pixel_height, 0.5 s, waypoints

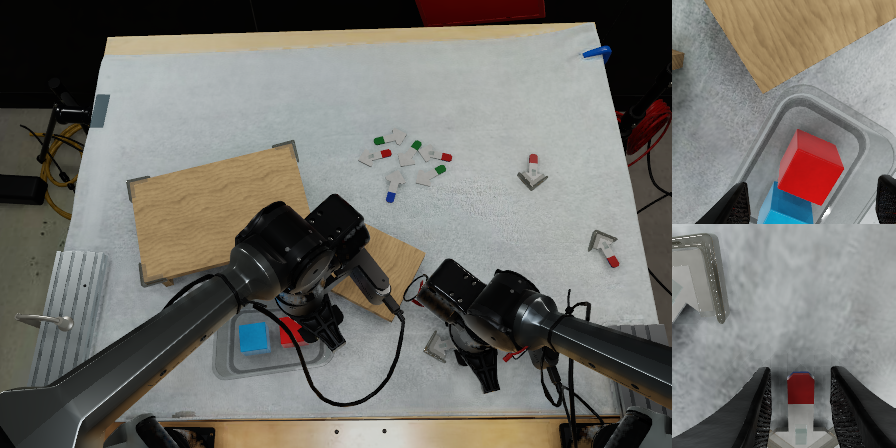R 162 820 135, 0 100 0, 24 0 -97, 29. L -56 729 165, 0 100 0, 59 0 -81, 59. Camera 837, -2 93 36, 100 2 0

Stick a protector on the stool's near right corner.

R504335057491511497501 L351315098500513500501
